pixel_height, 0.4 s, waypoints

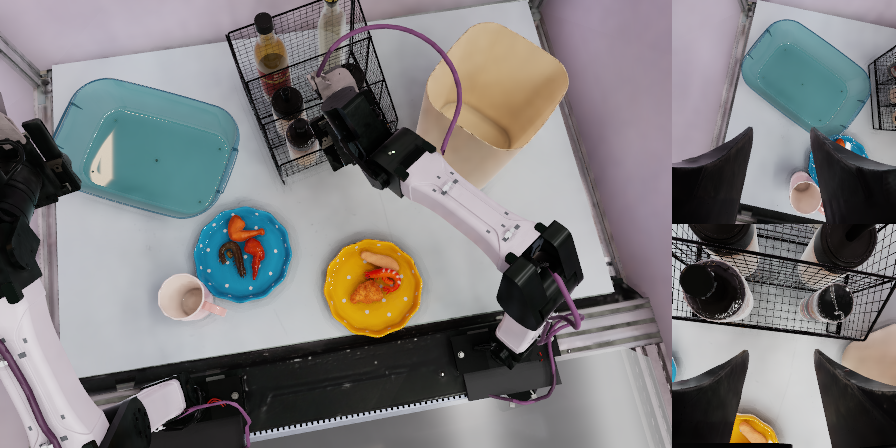R 16 871 397, -28 72 64, 86 -11 49, 62. L -405 661 261, -28 58 76, 94 0 34, 54. Camera 1046, -1 97 26, 100 1 0

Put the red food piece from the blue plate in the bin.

R285214124470478488479 L043165385500500500501
